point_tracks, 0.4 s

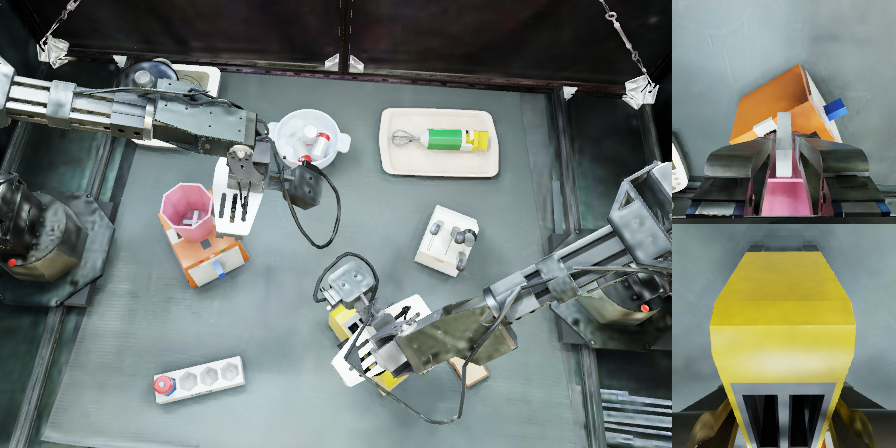R 45 175 816, -22 14 96, -80 54 -27, 48. L -161 -19 810, -22 39 89, -4 91 -41, 12. Camera 877, 2 -41 -91
0: (391.5, 345.4, 0.700)
1: (383.2, 326.3, 0.825)
2: (348.1, 353.1, 0.807)
10: (232.7, 173.6, 0.702)
11: (227.6, 221.2, 0.803)
12: (230.3, 202.1, 0.816)

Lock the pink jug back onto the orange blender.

0: (391.5, 345.6, 0.700)
1: (371.9, 334.9, 0.819)
2: (359.6, 344.3, 0.812)
10: (222.3, 191.9, 0.686)
11: (220.1, 228.5, 0.794)
12: (226.1, 217.1, 0.801)
